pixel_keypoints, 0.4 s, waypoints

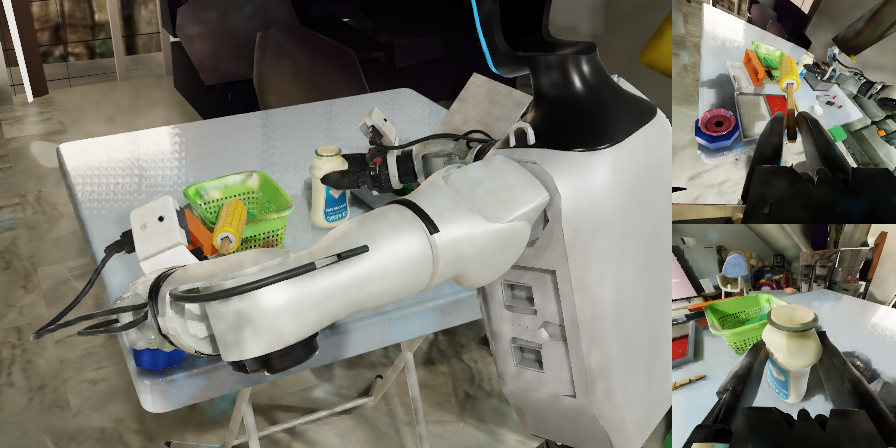R -8 -72 1155, -96 10 25, 18 -47 87, 51. L -127 47 812, 17 -15 97, 90 -39 -21, 9. Camera 571, 0 -87 -48

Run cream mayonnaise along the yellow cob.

R573375467490396480494384451 L339607500388560501372571499
